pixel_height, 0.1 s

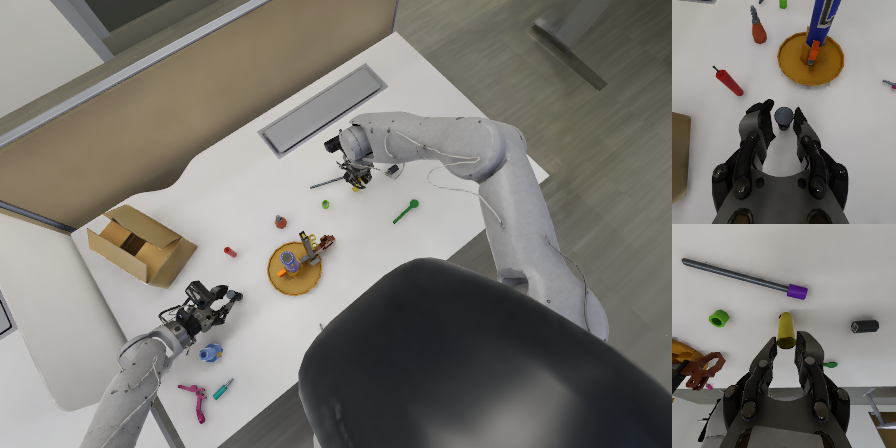R 67 939 439, -1 100 1, 84 0 55, 25. L -294 919 81, 57 51 65, 75 0 -66, 24. Camera 1007, 0 95 30, 100 0 0

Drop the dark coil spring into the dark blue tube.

R357180068500500500482 L229287139506497501482
